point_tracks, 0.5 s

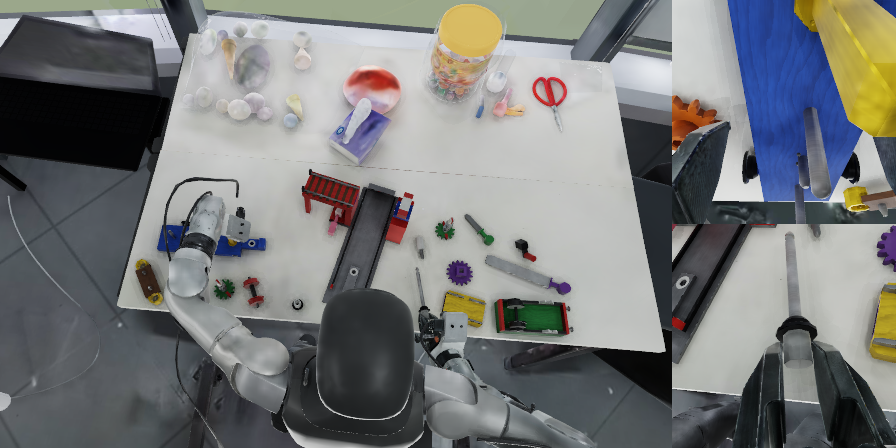R 188 195 942, -20 -53 83, 96 5 27, 16. L -298 31 1034, -30 34 89, -7 92 -38, 77. Camera 993, 2 -39 -92
0: (449.8, 362.6, 0.842)
1: (418.3, 317.7, 0.937)
2: (433.8, 317.7, 0.946)
10: (208.2, 219.1, 0.927)
11: (201.7, 257.9, 1.016)
12: (209.3, 218.1, 1.053)

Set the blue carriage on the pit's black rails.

0: (449.8, 362.6, 0.843)
1: (421.4, 317.8, 0.939)
2: (430.8, 317.7, 0.945)
10: (207.9, 220.5, 0.929)
11: (201.3, 259.9, 1.016)
12: (208.8, 219.8, 1.054)
